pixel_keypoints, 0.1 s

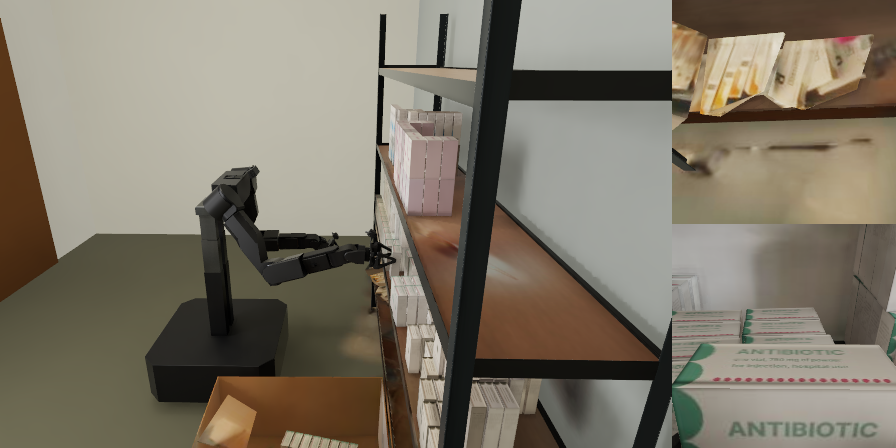R 224 128 1740, 100 8 -6, -8 34 -94, 76. L 21 173 2420, 83 48 27, 2 47 -88, 99. Base. Camera 854, 0 -94 -34

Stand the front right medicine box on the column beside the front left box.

R522530498553527495553539502
